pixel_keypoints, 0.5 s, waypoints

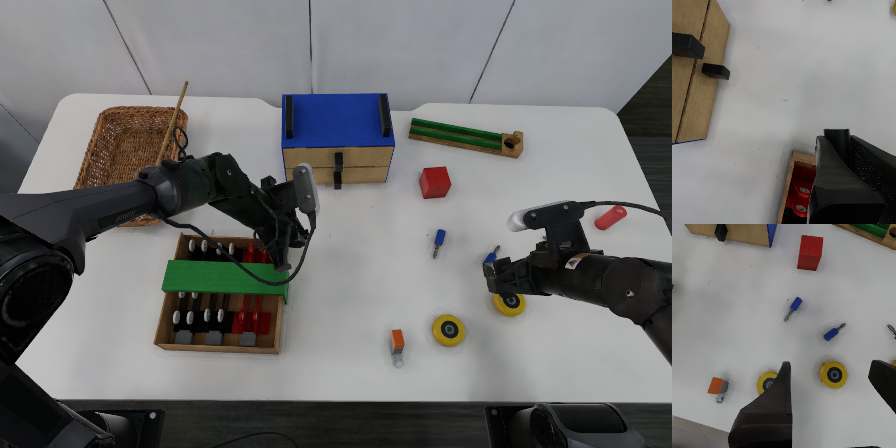R 271 61 602, -16 0 99, 96 -22 16, 75. L -66 20 686, 42 34 84, 21 86 -46, 19. Camera 733, 3 -47 -88

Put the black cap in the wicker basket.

R736575500648572500705549501 L310398514364436535358426519
